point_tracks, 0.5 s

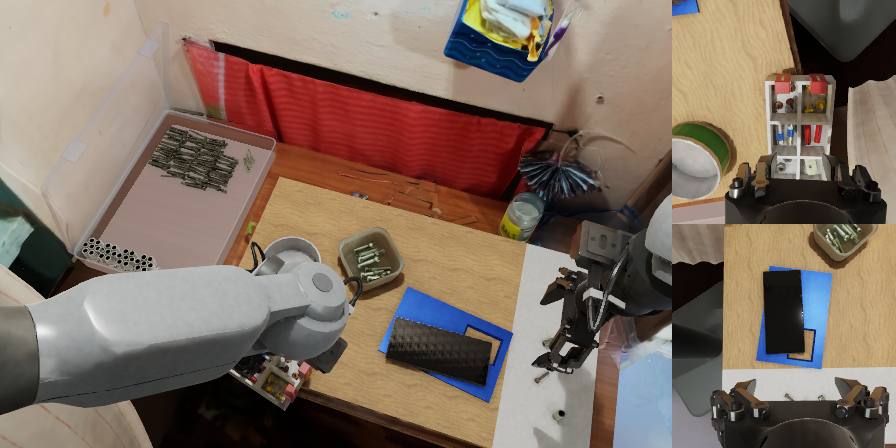R 271 145 740, -16 45 88, 30 -82 48, 89. L -119 182 812, -26 34 90, -53 73 -43, 53. Camera 896, 0 -51 -86
0: (590.8, 303.8, 0.635)
1: (534.6, 372.3, 0.714)
2: (544.7, 296.7, 0.766)
10: (266.3, 334.8, 0.704)
11: (239.4, 369.4, 0.797)
12: (268.9, 328.2, 0.828)

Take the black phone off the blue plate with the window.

0: (590.9, 303.5, 0.635)
1: (534.8, 372.1, 0.714)
2: (544.8, 296.6, 0.766)
10: (282.5, 335.4, 0.671)
11: (270.0, 374.3, 0.769)
12: (298.9, 329.0, 0.795)
